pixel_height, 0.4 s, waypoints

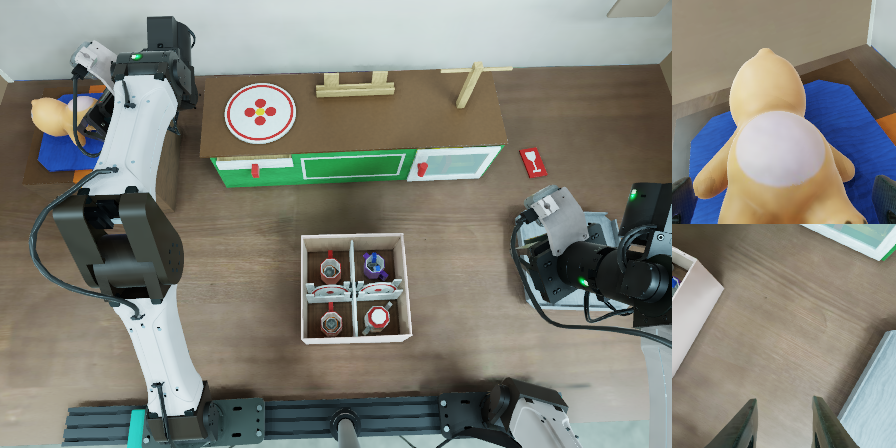R 277 561 169, -25 86 44, 88 1 48, 22. L -398 573 417, -91 41 9, 19 21 96, 85. Camera 791, 0 94 35, 100 0 0

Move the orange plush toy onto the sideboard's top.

R526251230500500500501 L082114209497503498501
